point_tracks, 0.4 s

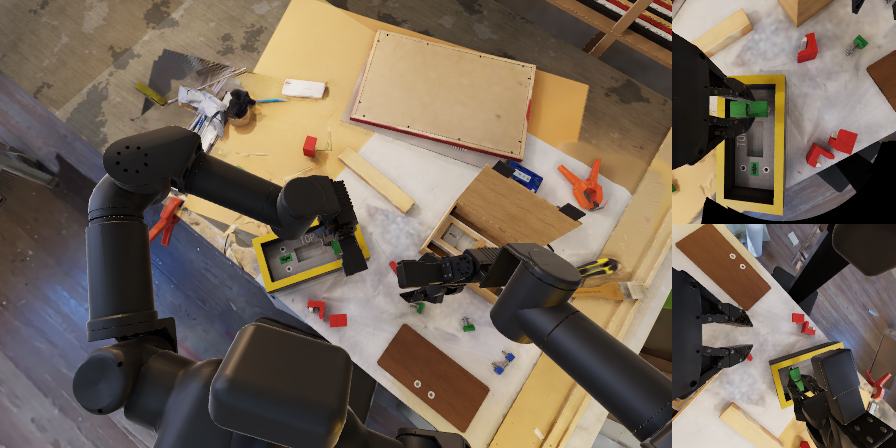R 156 132 815, -37 29 88, -9 -96 28, 35. L 0 37 923, -2 29 96, -94 31 -11, 32. Camera 957, 1 -29 -96
0: (437.9, 273.4, 0.709)
1: (406.7, 295.0, 0.807)
2: (403.2, 270.4, 0.822)
10: (336.9, 225.0, 0.808)
11: (326.4, 241.6, 0.920)
12: (345.4, 235.2, 0.926)

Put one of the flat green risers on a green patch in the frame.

0: (437.8, 273.4, 0.709)
1: (406.7, 295.0, 0.807)
2: (403.2, 270.4, 0.823)
10: (337.6, 226.6, 0.817)
11: (332.9, 241.0, 0.931)
12: (340.2, 238.5, 0.933)
